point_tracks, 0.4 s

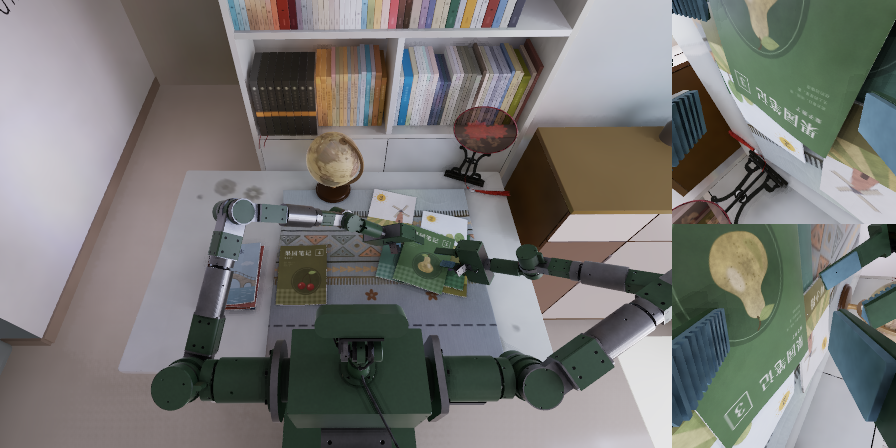R 350 111 1272, -71 -7 70, -45 -72 -52, 56. L 247 61 1296, 71 23 67, -70 14 70, 86. Camera 1191, -1 -56 -83
0: (476.8, 262.7, 1.187)
1: (445.3, 265.2, 1.292)
2: (438.3, 249.7, 1.252)
10: (387.2, 234.6, 1.215)
11: (396.4, 243.7, 1.333)
12: (422.8, 240.2, 1.259)

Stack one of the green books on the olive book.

0: (476.0, 263.4, 1.194)
1: (445.9, 268.4, 1.306)
2: (436.2, 247.2, 1.249)
10: (385.7, 239.2, 1.236)
11: (395.1, 247.8, 1.353)
12: (420.7, 244.6, 1.279)
